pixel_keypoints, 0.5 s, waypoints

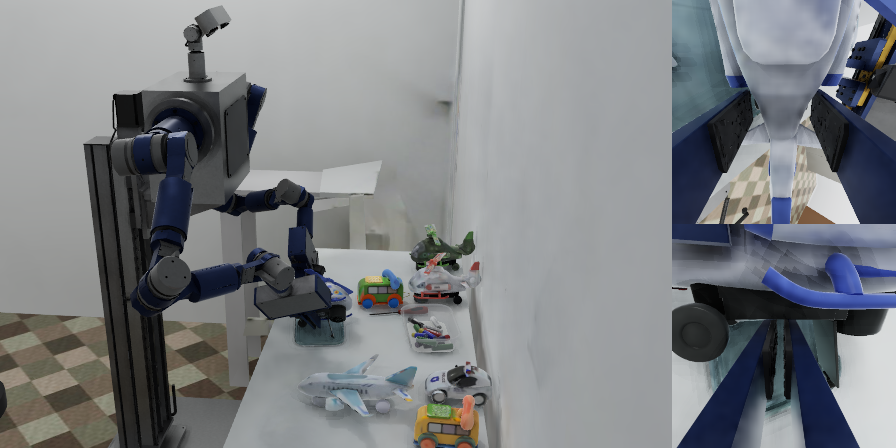R -49 233 1790, 37 52 77, 93 -22 -29, 4. L -82 191 1829, 0 83 -56, -19 -55 -81, 45. Camera 868, 0 -94 -34

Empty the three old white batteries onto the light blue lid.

R457608490474644490481641491 L468554500466614510468620490
